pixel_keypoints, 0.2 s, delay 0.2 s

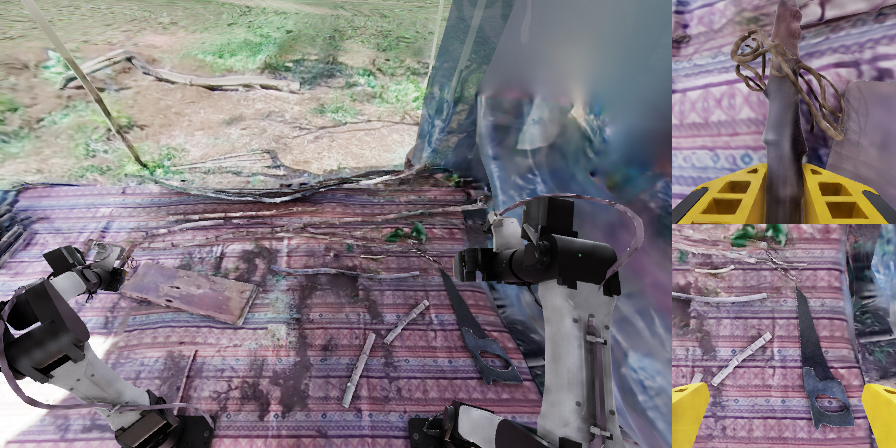R 319 93 613, 0 18 98, 100 1 0, 94. L -688 156 893, -23 2 97, 96 18 22, 17. Camera 838, 0 -64 -77

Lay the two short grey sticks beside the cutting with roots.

R683561500 L217573520248561515240557518
